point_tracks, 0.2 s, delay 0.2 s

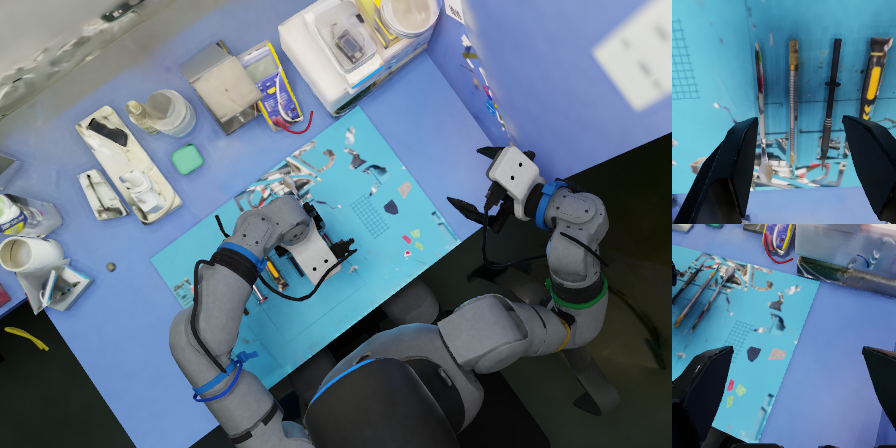R 195 -69 800, -69 -36 63, 54 -83 11, 82. L -53 26 887, 9 20 98, -82 57 -4, 52. Camera 984, 0 -8 -100
0: (545.3, 204.2, 0.724)
1: (451.2, 205.5, 0.794)
2: (486.8, 148.2, 0.805)
10: (290.9, 225.1, 0.770)
11: (285.5, 252.4, 0.886)
12: (321.8, 227.1, 0.889)

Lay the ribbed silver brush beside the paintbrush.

done
